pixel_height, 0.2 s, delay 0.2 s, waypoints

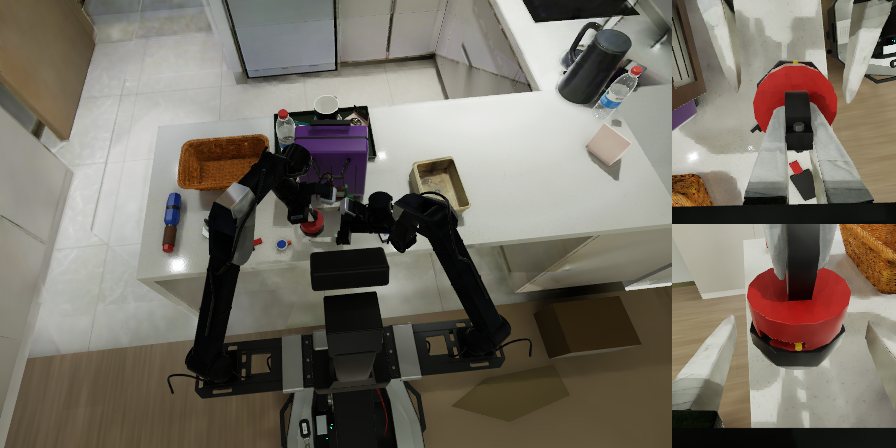R -72 938 484, -98 14 10, 10 0 100, 94. L -88 885 483, 32 95 -1, -3 0 -100, 14. Camera 1065, -2 89 46, 100 2 0

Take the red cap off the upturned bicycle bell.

R312224123500499499501 L310215181501501500486
